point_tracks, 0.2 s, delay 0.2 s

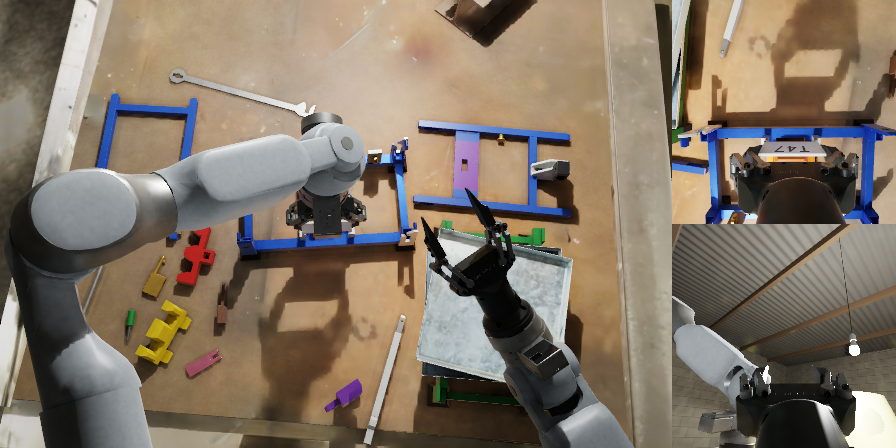R 142 -20 816, -50 -81 -31, 83 -55 8, 66. L -16 7 1132, 0 33 95, -100 6 -2, 88. Camera 1149, 0 -32 -95
0: (487.5, 281.5, 0.853)
1: (419.7, 227.0, 0.812)
2: (474.7, 190.2, 0.819)
10: (325.7, 203.8, 1.019)
11: (296.3, 229.6, 1.131)
12: (357.1, 226.2, 1.133)

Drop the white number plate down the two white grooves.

0: (487.4, 281.5, 0.853)
1: (419.5, 227.0, 0.812)
2: (474.6, 190.2, 0.819)
10: (325.7, 205.7, 1.030)
11: (307.9, 231.1, 1.143)
12: (345.5, 228.7, 1.144)
